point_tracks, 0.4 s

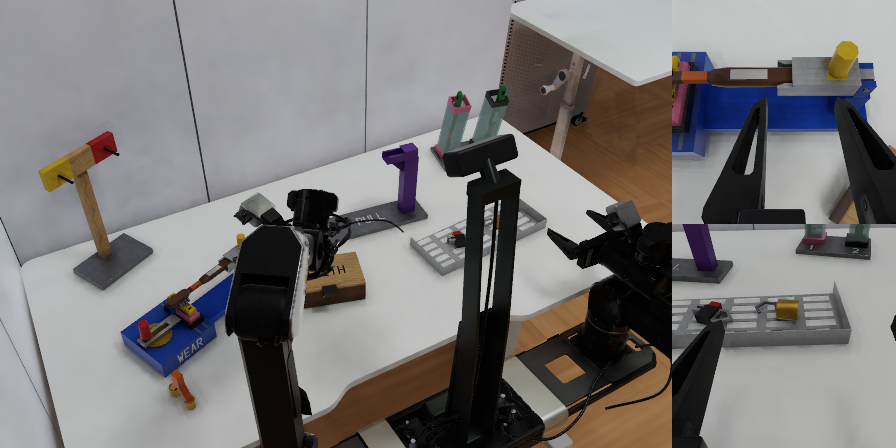R 437 1 1242, -51 -52 69, 86 -34 38, 97. L -152 50 1164, -66 3 75, 64 -51 57, 41. Camera 922, -1 -76 -65
0: (625.4, 261.2, 1.160)
1: (549.6, 235.6, 1.220)
2: (596.1, 214.0, 1.264)
10: (289.7, 253.2, 1.074)
11: (260.0, 243.6, 1.182)
12: (234.7, 262.7, 1.146)

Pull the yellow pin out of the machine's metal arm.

10: (299.5, 251.0, 1.093)
11: (266.8, 235.9, 1.197)
12: (241.6, 254.5, 1.161)
